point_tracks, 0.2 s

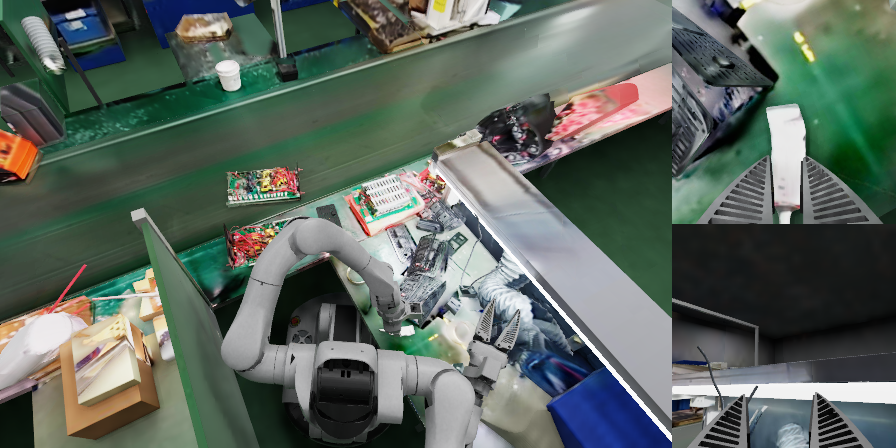R 472 237 1042, 44 -87 22, 89 39 -25, 59. L 222 382 1343, 23 54 81, 2 83 -56, 26. Camera 1346, 1 -56 -83
0: (489.7, 349.1, 1.015)
1: (490.8, 302.5, 1.052)
2: (519.0, 315.1, 1.032)
10: (394.1, 318.7, 1.245)
11: (398.3, 336.2, 1.330)
12: (396.9, 323.5, 1.356)

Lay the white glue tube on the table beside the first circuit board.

0: (489.7, 349.1, 1.015)
1: (490.6, 302.3, 1.052)
2: (519.2, 315.1, 1.032)
10: (393.9, 318.8, 1.244)
11: (397.8, 332.7, 1.336)
12: (397.2, 327.2, 1.347)
